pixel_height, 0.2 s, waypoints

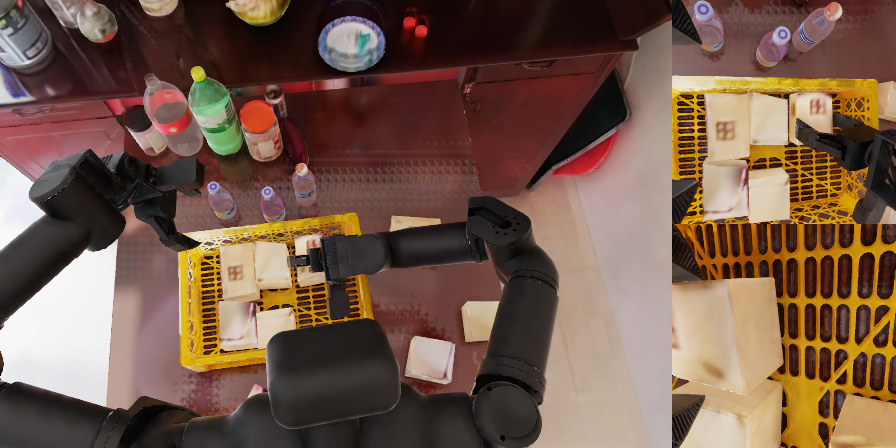R -81 1240 396, -30 90 30, -95 -25 -21, 92. L -294 982 391, 34 94 3, 9 0 -100, 103. Camera 1313, -2 93 37, 100 2 0

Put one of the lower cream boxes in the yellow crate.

R307260076497495513499 L200222332500500500499
